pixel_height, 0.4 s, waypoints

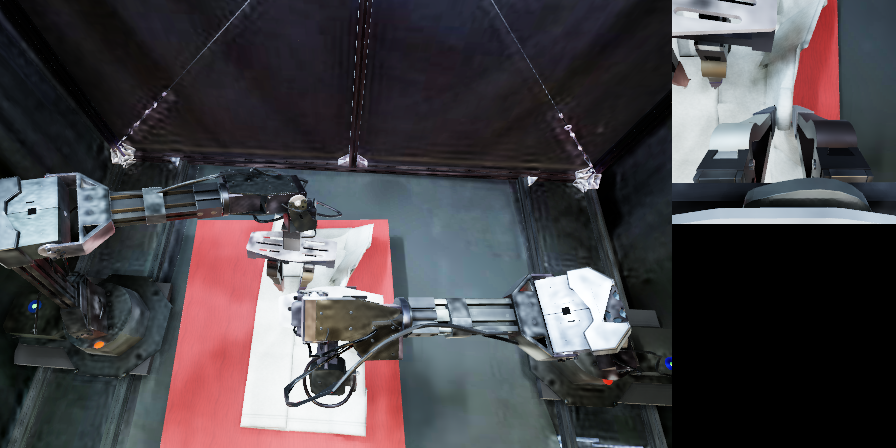R 14 645 178, 14 93 34, 99 -14 -4, 12. L -74 707 223, -7 93 -35, -99 -3 10, 23. Camera 848, 1 89 45, 100 -1 0

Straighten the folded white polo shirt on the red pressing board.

R311308163501500503498 L282278163511515496499
